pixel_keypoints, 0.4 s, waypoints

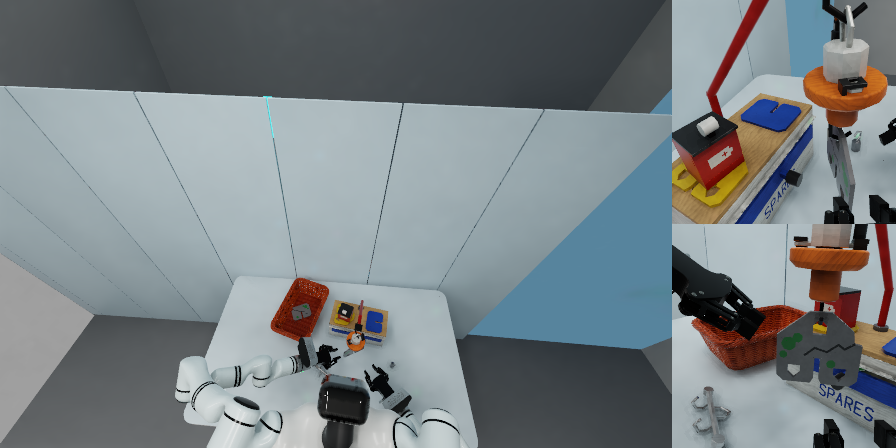R 145 610 1089, -49 -33 81, 85 -37 36, 35. L -1 537 1084, 75 15 65, 35 74 -57, 25. Camera 1340, 2 -68 -73

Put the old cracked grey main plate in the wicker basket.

R553756500528726498541712502 L486701531512703521506683529
